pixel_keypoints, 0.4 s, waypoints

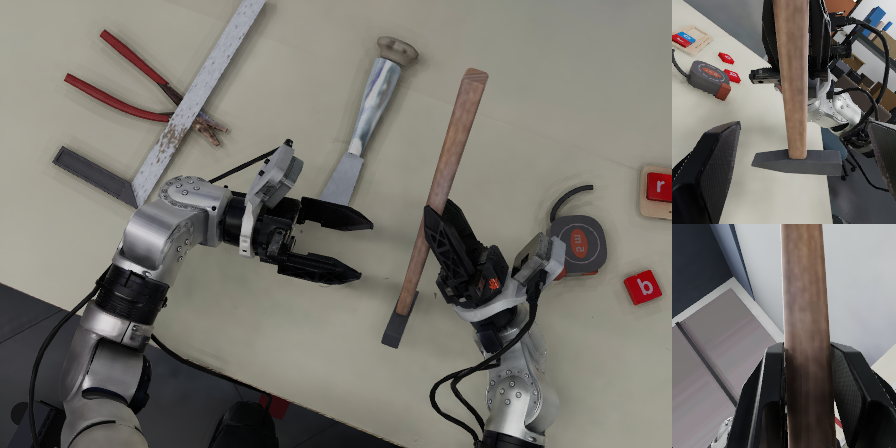R 94 -13 787, -49 -81 -33, 31 -52 80, 24. L 19 23 827, 97 21 -10, -21 61 -76, 72. Camera 941, 0 -26 -96

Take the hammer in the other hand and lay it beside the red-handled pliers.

R653616493600483491603464466 L412489497516575493537493490
